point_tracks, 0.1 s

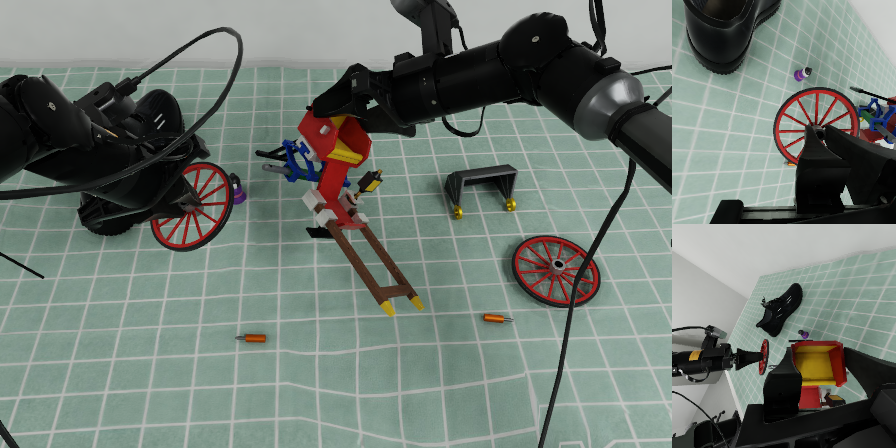R 9 -127 611, -81 11 58, 59 6 81, 72. L -170 -26 589, 30 22 93, 85 -51 -15, 17. Camera 577, 1 -63 -77
0: (439.6, 87.0, 0.541)
1: (319.6, 104.3, 0.574)
2: (365.7, 122.6, 0.648)
10: (107.9, 165.3, 0.477)
11: (196.2, 192.1, 0.586)
12: (169.6, 208.9, 0.592)

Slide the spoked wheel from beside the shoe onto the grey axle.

0: (439.6, 87.0, 0.541)
1: (330.7, 108.6, 0.590)
2: (356.6, 118.9, 0.632)
10: (114.3, 156.9, 0.457)
11: (208.8, 176.3, 0.564)
12: (195.1, 186.0, 0.570)
